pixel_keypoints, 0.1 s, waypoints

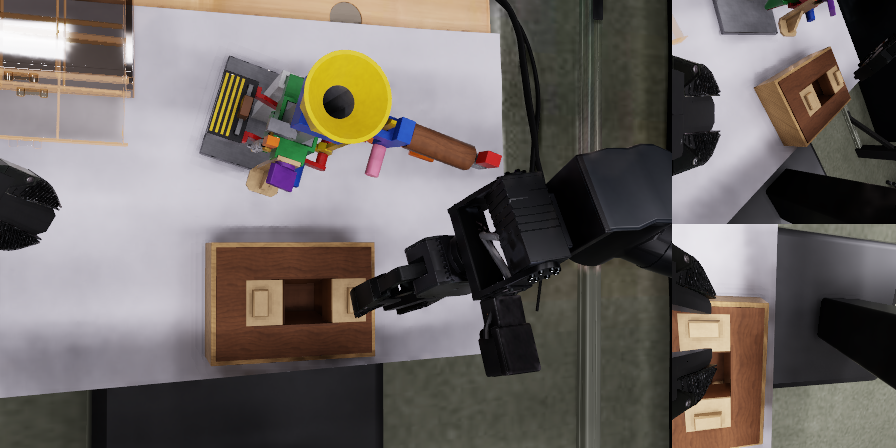R 51 101 770, -50 41 76, -84 -2 -54, 32. L -293 -6 614, 43 33 84, -50 86 -9, 0. Camera 876, 30 -4 -95

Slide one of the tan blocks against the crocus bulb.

R601567500559616502522620499 L111418499199503501209477500
